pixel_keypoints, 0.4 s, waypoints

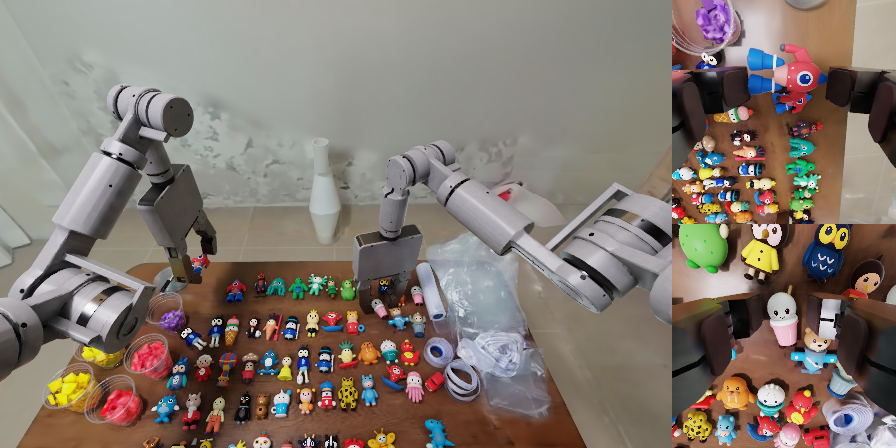R 119 230 910, 0 73 68, 98 -15 16, 59. L -360 115 864, 0 73 68, 14 -68 72, 66. Base. Camera 801, -1 -73 -68

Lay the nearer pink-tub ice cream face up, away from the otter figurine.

R546583502527625501556616502 L354517500373548497362580504 B500500500
